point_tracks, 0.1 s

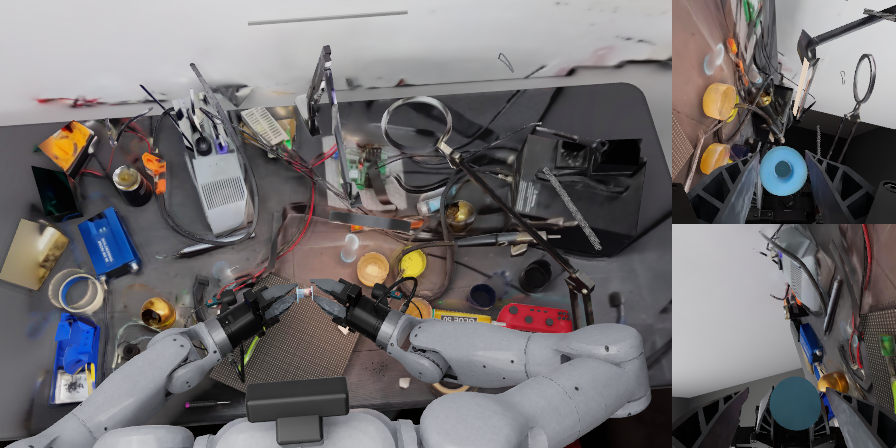R -39 127 1212, -86 -39 33, 3 61 79, 55. L -77 135 1215, 83 -45 33, -2 -62 -79, 34. Camera 1335, 0 -39 -92
0: (370.3, 318.0, 1.172)
1: (314.4, 279.8, 1.182)
2: (316.5, 300.4, 1.242)
10: (241.3, 325.5, 1.176)
11: (295.1, 286.5, 1.194)
12: (297.1, 301.4, 1.237)

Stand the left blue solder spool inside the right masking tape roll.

0: (369.9, 320.2, 1.172)
1: (314.0, 282.0, 1.182)
2: (316.1, 302.7, 1.242)
10: (241.5, 324.7, 1.175)
11: (295.9, 290.3, 1.206)
12: (296.7, 295.8, 1.222)
